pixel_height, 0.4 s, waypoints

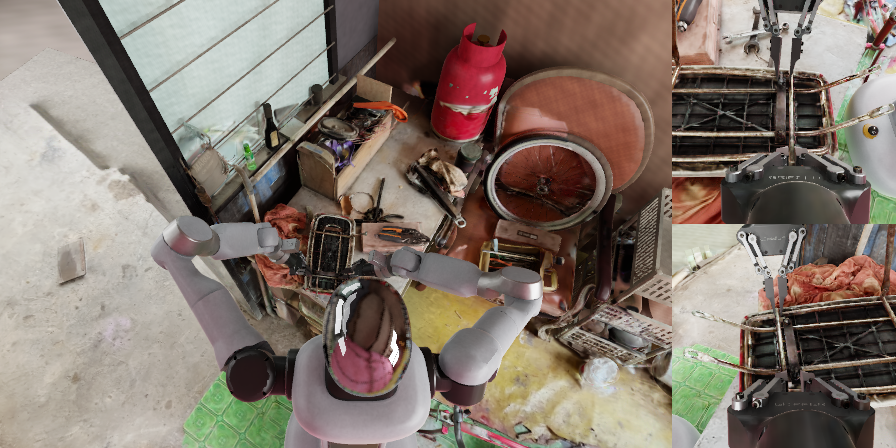R -1 1368 642, -71 68 19, 22 -4 97, 16. L -112 1363 644, 47 88 0, -11 6 -99, 8. Camera 1441, -1 84 53, 100 1 0

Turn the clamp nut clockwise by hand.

R341275068502488499499 L311274079500500500492
